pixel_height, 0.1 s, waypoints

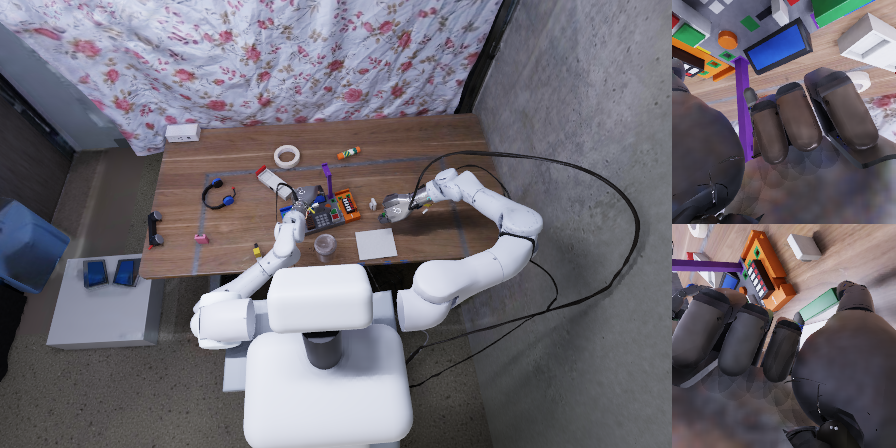R 183 1212 695, -22 82 54, 96 7 28, 45, tips -49 -128 238, -49 -185 243, -20 -140 138, -1 -142 133, 16 -149 128. L -63 1206 735, 28 95 14, -40 -2 92, 61, tips -93 127 214, -93 202 219, -43 152 124, -25 150 119, -8 162 112. Camera 1305, -1 88 47, 100 1 0

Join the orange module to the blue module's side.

R388212094501499501455i500500500r500500500 L334206096496504509507t499498500i499502500
